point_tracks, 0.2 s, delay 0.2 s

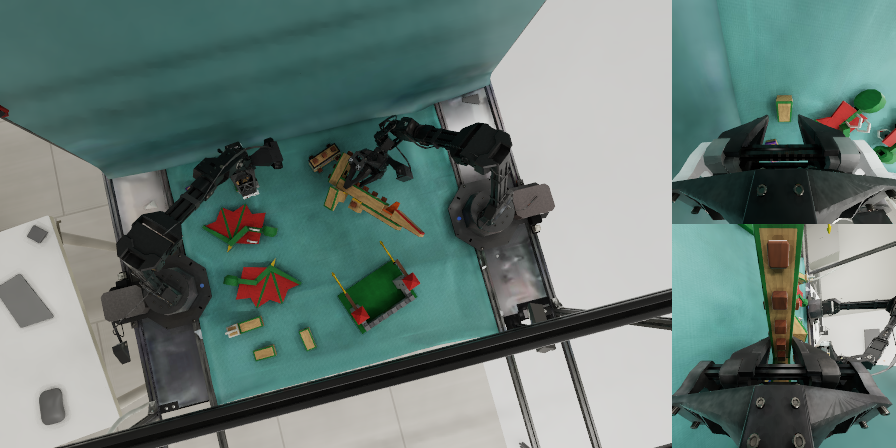R 42 -107 1419, -62 73 28, -47 -7 -88, 31. L -262 -138 1454, -1 12 99, 35 93 -11, 49. Camera 1495, 1 -12 -99
0: (377.8, 153.9, 1.386)
1: (354.5, 187.7, 1.441)
2: (346.6, 185.3, 1.396)
10: (238.6, 167.2, 1.335)
11: (250.1, 187.5, 1.450)
12: (242.3, 165.8, 1.458)

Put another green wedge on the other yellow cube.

0: (377.8, 154.0, 1.386)
1: (352.2, 187.0, 1.428)
2: (349.0, 186.0, 1.410)
10: (239.1, 168.4, 1.344)
11: (250.5, 188.9, 1.459)
12: (242.7, 167.0, 1.467)
